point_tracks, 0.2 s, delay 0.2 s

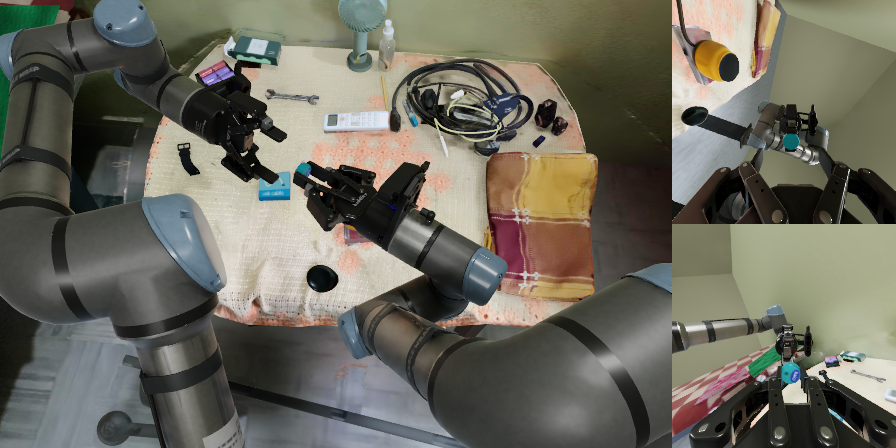R -45 -76 799, -83 -50 26, 54 -55 64, 31. L -88 -100 814, 82 52 -22, 22 -65 -73, 85. Camera 948, 0 -45 -89
0: (372.5, 212.9, 0.768)
1: (297.2, 182.8, 0.783)
2: (316.3, 166.6, 0.816)
10: (221.1, 123.9, 0.841)
11: (284.8, 134.5, 0.775)
12: (275.6, 184.2, 0.852)

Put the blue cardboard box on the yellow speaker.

0: (432.6, 211.0, 0.756)
1: (364.2, 184.9, 0.814)
2: (372.1, 180.2, 0.826)
10: (217.8, 116.6, 0.876)
11: (288.6, 148.1, 0.877)
12: (255.8, 177.9, 0.945)
